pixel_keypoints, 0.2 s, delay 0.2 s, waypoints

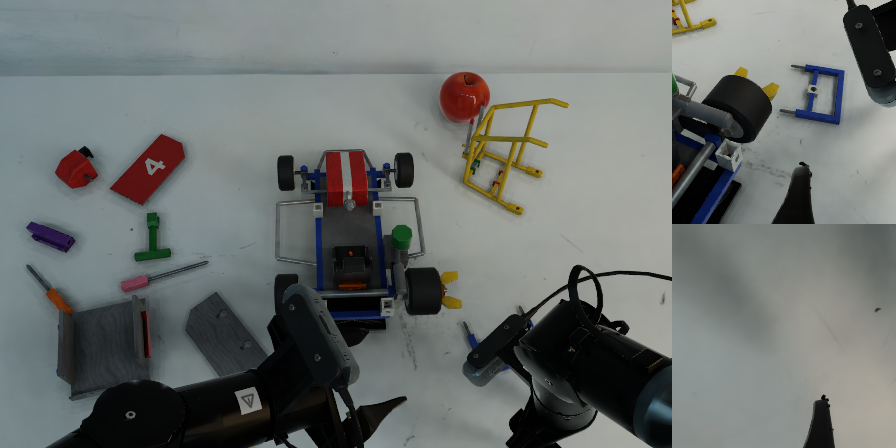R 252 219 608, 32 56 77, 76 -64 15, 59. L 35 138 516, 77 -4 64, 46 74 -50, 65. Camera 684, 0 -53 -85

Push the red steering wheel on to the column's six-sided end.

R730747505726830504755727512 L424758490562783467525667476
